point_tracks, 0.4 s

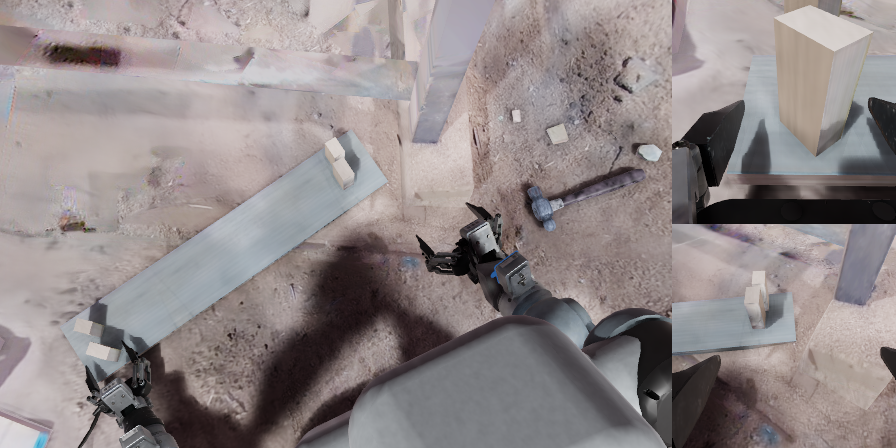R 178 -8 1248, -44 -54 72, 84 -53 11, 101. L -434 248 1386, -55 -65 53, 81 -58 13, 78. Camera 1455, 0 -22 -97
0: (482.1, 260.5, 1.161)
1: (411.5, 238.6, 1.241)
2: (470.6, 200.6, 1.254)
10: (131.2, 405.2, 1.323)
11: (127.7, 340.1, 1.393)
12: (83.4, 371.5, 1.380)

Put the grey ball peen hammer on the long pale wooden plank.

0: (490.5, 256.8, 1.165)
1: (419.7, 238.6, 1.245)
2: (474.1, 198.8, 1.258)
10: (134.0, 409.1, 1.317)
11: (131.2, 342.8, 1.388)
12: (84.9, 375.8, 1.374)
